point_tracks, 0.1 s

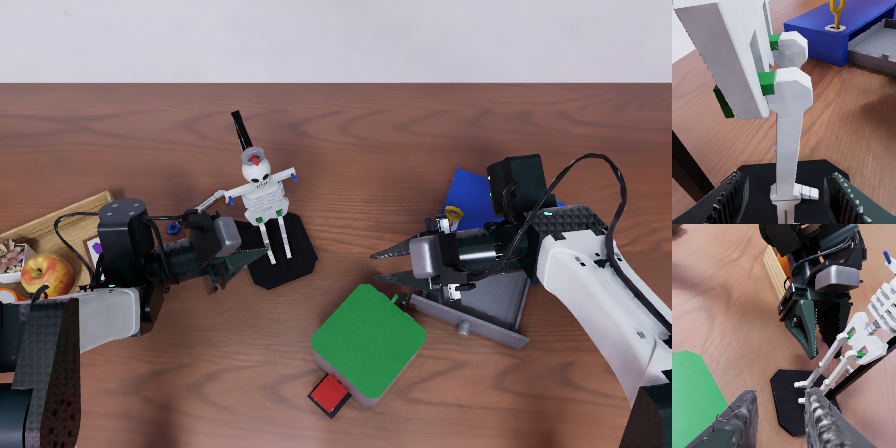R 57 52 650, -96 16 23, -16 -99 2, 24. L -116 22 776, 87 -26 42, 39 88 -27, 30. Camera 803, -1 -44 -90
0: (482.7, 252.4, 0.622)
1: (385.3, 284.6, 0.649)
2: (379.5, 248.7, 0.650)
10: (174.7, 263.0, 0.726)
11: (262.6, 254.4, 0.769)
12: (250.5, 224.0, 0.783)

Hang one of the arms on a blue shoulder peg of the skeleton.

0: (482.7, 252.4, 0.622)
1: (385.3, 284.7, 0.649)
2: (379.5, 248.6, 0.650)
10: (151.0, 260.2, 0.705)
11: (242.4, 250.5, 0.750)
12: (229.9, 218.9, 0.761)
